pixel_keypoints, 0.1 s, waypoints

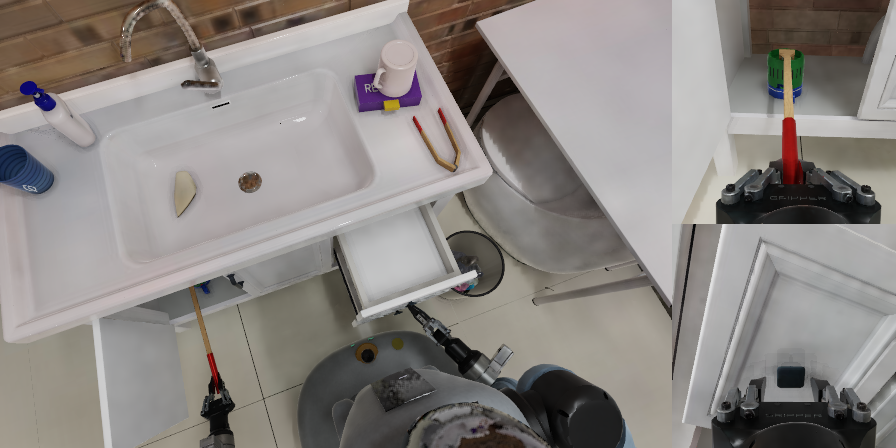R 196 215 970, -68 -63 36, 34 17 93, 50. L -365 463 1146, -30 -61 74, 94 -33 10, 18. Camera 1339, 0 -30 -95

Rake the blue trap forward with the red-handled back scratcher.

R612676500573625496578624503 L386807489387745490380749492
